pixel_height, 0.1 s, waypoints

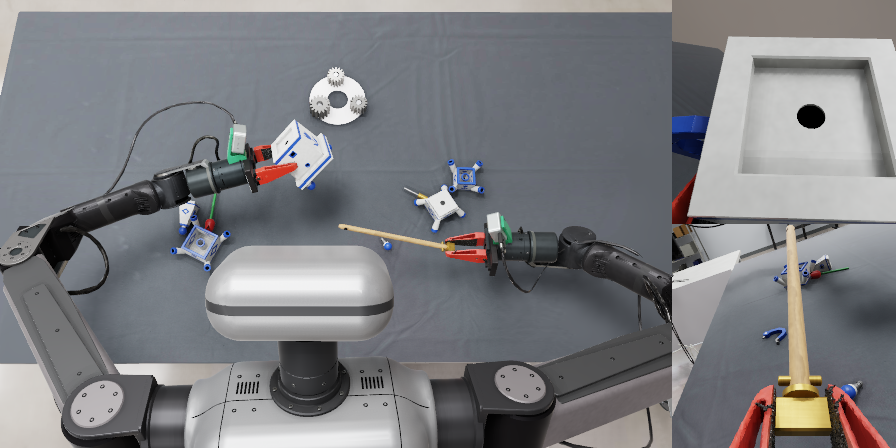R 245 1003 276, -99 15 5, 9 29 95, 24. L -80 924 432, 96 -8 25, 16 -58 -80, 70. Camera 1142, 1 95 31, 100 -1 0

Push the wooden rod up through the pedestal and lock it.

R448243141495503505476 L287153228499502493458
